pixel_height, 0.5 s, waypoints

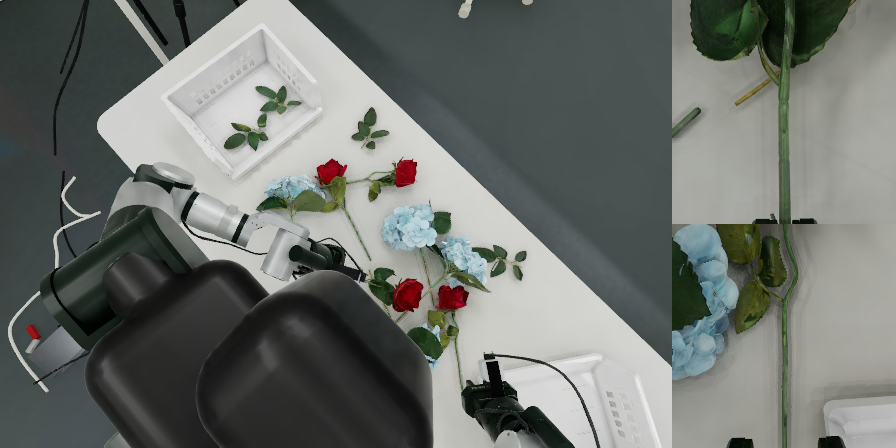R 332 917 -212, -3 95 30, 99 -1 13, 27. L 7 989 56, 48 86 -16, -31 0 -95, 4. Camera 1056, 0 98 18, 100 0 0

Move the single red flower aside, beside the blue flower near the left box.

R479386139500500500499 L336231177506467522496
